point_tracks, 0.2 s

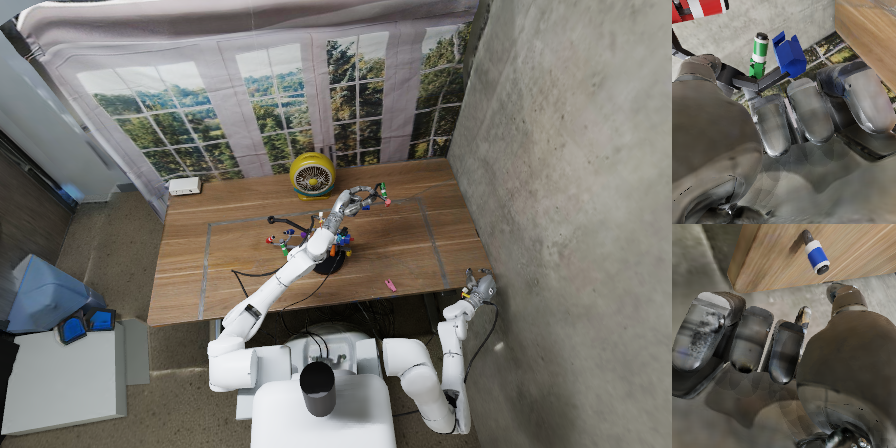R 577 196 1447, 1 -31 95, -100 5 3, 26, tips -36 -147 238, -35 -181 238, -11 -149 138, 8 -150 135, 27 -154 126. L 136 -104 1272, 99 -15 4, -13 -61 78, 26, tips -53 149 232, -52 184 232, -27 152 133, -6 155 129, 17 164 122. Camera 1406, -1 -55 -84
0: (487.4, 285.1, 1.333)
1: (481.2, 271.1, 1.447)
2: (470.1, 271.7, 1.448)
3: (-0.036, -0.147, 0.238)
4: (-0.035, -0.181, 0.238)
5: (-0.011, -0.149, 0.138)
6: (0.008, -0.150, 0.135)
7: (0.027, -0.154, 0.126)
10: (340.7, 200.2, 1.267)
11: (372.0, 191.9, 1.290)
12: (374.7, 198.9, 1.254)
13: (-0.053, 0.149, 0.232)
14: (-0.052, 0.184, 0.232)
15: (-0.027, 0.152, 0.133)
16: (-0.006, 0.155, 0.129)
17: (0.017, 0.164, 0.122)

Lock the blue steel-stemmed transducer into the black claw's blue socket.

0: (486.4, 284.9, 1.334)
1: (480.6, 270.9, 1.448)
2: (468.8, 271.6, 1.449)
10: (340.7, 200.2, 1.267)
11: (372.7, 193.8, 1.280)
12: (373.9, 196.9, 1.264)
